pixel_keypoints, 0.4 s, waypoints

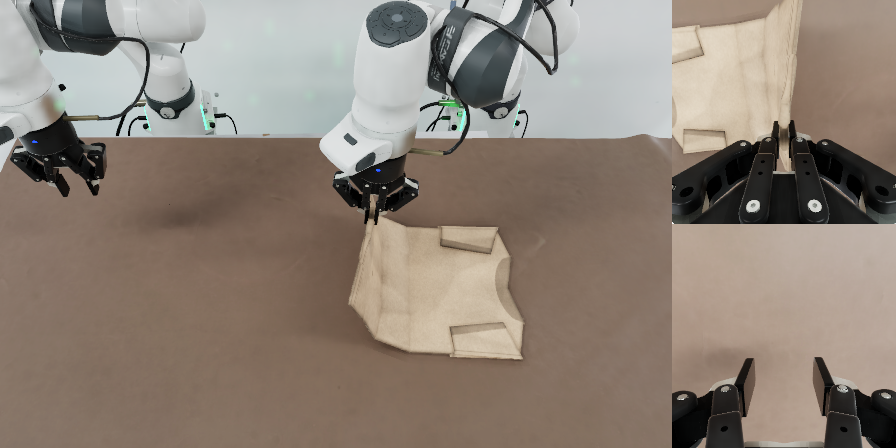R -432 -60 875, -2 60 80, -100 4 -5, 46. L 58 -14 846, -3 61 79, -99 -12 6, 12. Camera 877, 2 -60 -80

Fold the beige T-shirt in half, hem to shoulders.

R215369500264446500228448500 L607401483581477485593479488
